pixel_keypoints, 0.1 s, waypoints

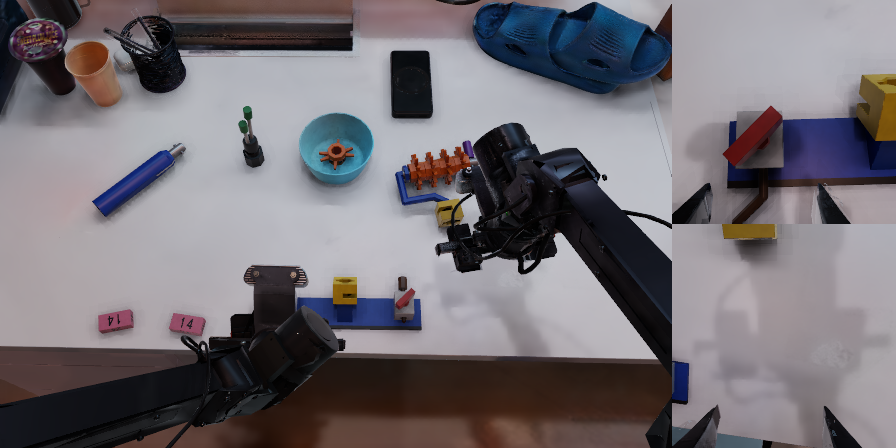R 205 43 807, 0 33 94, 98 -17 6, 53. L -70 135 829, 5 -20 98, 100 2 -4, 50. Camera 843, -3 -46 -89

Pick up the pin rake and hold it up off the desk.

R679504501624554500680540501 L435700501474644501421643500
